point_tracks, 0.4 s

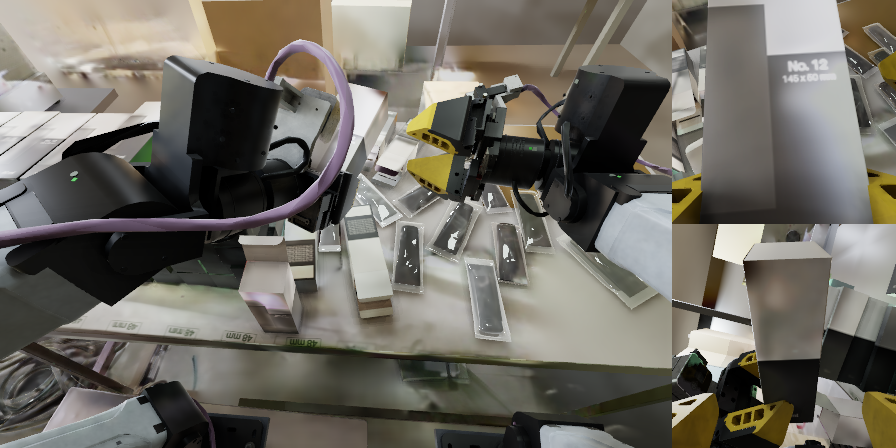R 102 -94 388, -93 -21 30, 21 38 90, 73. L -17 -61 392, 47 -26 84, 85 39 -35, 59. Camera 550, -4 -63 -78
0: (522.8, 163.3, 0.352)
1: (417.7, 124.4, 0.347)
2: (415.7, 169.3, 0.430)
10: (257.9, 192.7, 0.290)
11: (349.2, 187.0, 0.378)
12: (297.5, 165.9, 0.405)

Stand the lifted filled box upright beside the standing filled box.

0: (503.3, 156.3, 0.364)
1: (402.0, 119.5, 0.354)
2: (401.3, 163.9, 0.439)
10: (258.3, 193.8, 0.291)
11: (347.6, 187.9, 0.379)
12: (299.1, 168.0, 0.405)
